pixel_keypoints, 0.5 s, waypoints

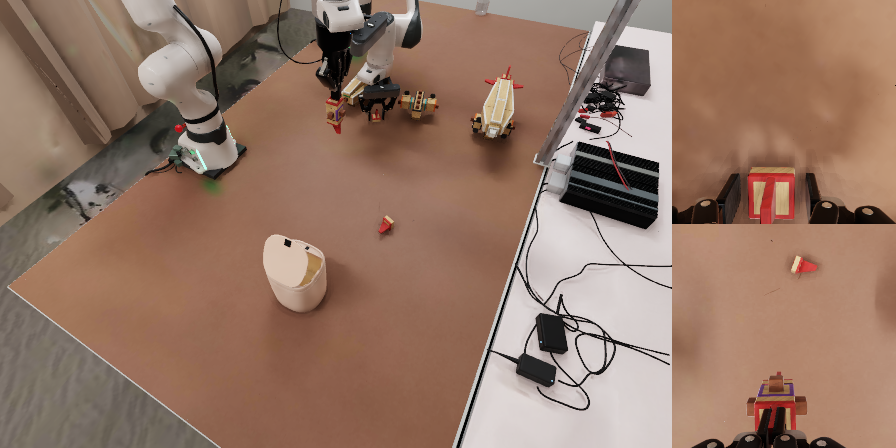R 0 -305 851, 2 62 78, -48 69 -54, 6. L 152 -404 1377, 3 62 78, -100 7 -2, 49. Camera 848, -3 -62 -78

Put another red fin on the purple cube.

R499228500502303498498309502 L542296501537339501542340500
